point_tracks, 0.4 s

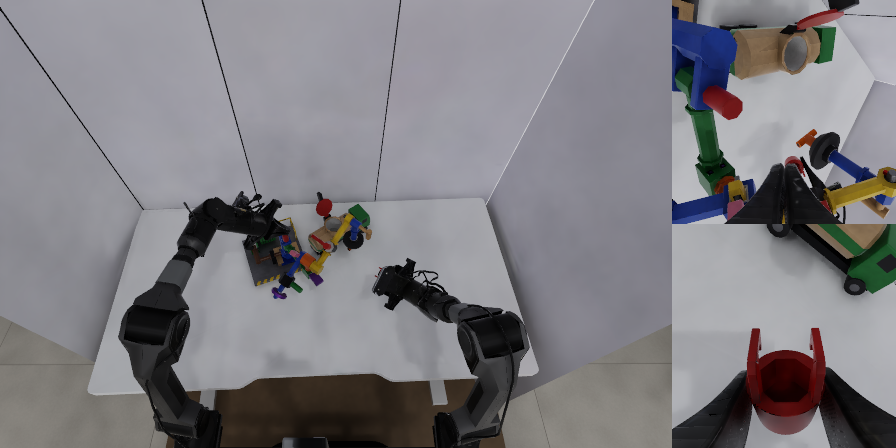R 143 148 1086, -39 -17 91, 43 -90 1, 36. L -134 14 979, 64 16 75, 56 -76 -32, 0. Camera 1071, -1 -56 -83
0: (410.4, 290.2, 0.978)
1: (382.3, 285.2, 1.086)
2: (390.9, 267.2, 1.086)
10: (245.1, 221.8, 0.889)
11: (285.7, 226.4, 0.975)
12: (281.7, 232.4, 0.982)

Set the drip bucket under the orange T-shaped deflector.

0: (408.9, 285.8, 0.990)
1: (376.0, 271.4, 1.080)
2: (380.0, 265.6, 1.083)
10: (245.0, 221.8, 0.889)
11: (285.6, 226.4, 0.976)
12: (281.6, 232.4, 0.982)
